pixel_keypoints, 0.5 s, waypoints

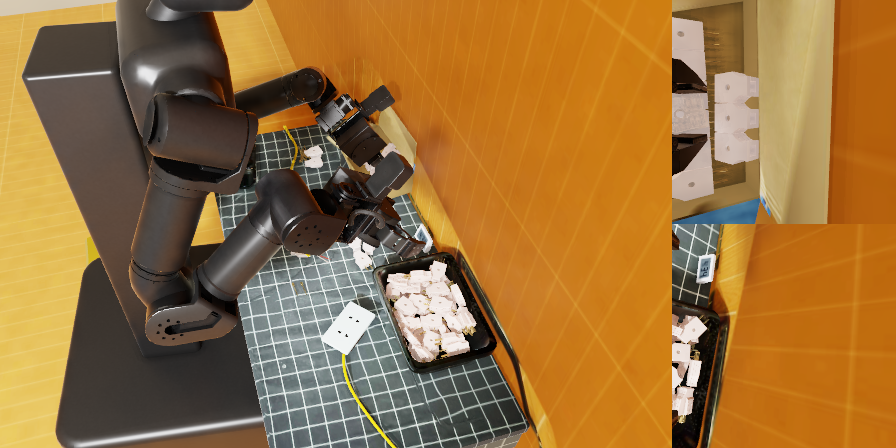R 142 6 1137, 71 15 69, 44 68 -59, 105. L 109 -170 1564, 53 40 75, 37 68 -63, 33. Camera 1094, 0 -68 -73

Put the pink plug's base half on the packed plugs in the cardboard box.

L520369503546412505539397501
